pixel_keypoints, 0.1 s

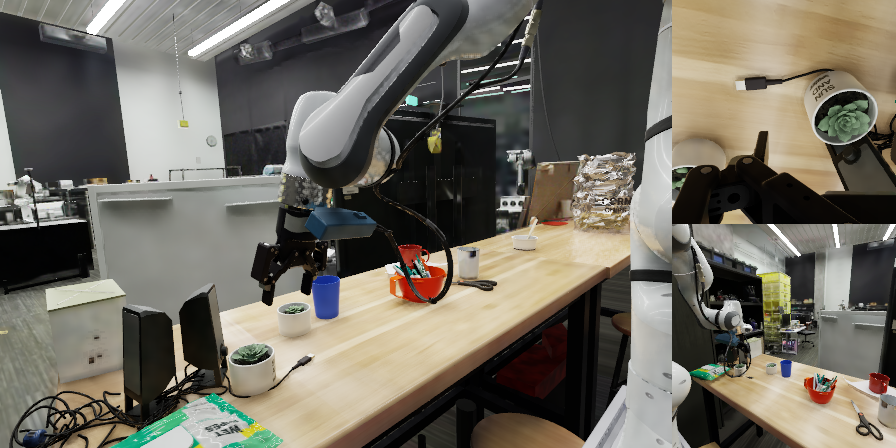R -85 131 589, -17 97 17, -64 2 -77, 88. Camera 351, -5 -99 -13

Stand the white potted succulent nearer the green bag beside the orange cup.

R434542512448626520400650520
